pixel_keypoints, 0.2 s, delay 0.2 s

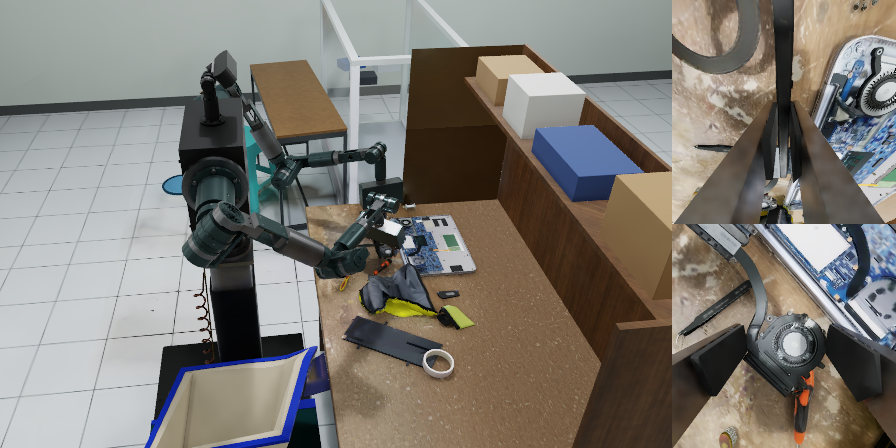R 171 84 2086, 22 56 80, 83 32 -45, 63. L 167 -11 2225, 7 86 50, 97 -18 18, 8. Camera 1294, 0 -83 -56

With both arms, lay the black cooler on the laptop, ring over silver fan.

R549508499546532498565543500 L551451499554495498549496499
